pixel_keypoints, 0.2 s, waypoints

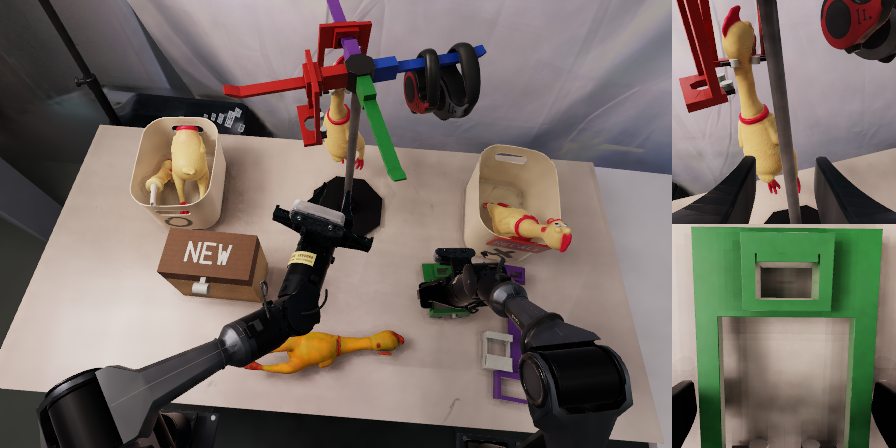R 254 169 904, -3 33 94, 100 -2 3, 99. L -3 -48 671, 27 -80 53, 95 32 1, 35. Camera 902, 2 -44 -90

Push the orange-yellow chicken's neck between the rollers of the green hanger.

R628598501584612501638611501 L470562507519495510488470515
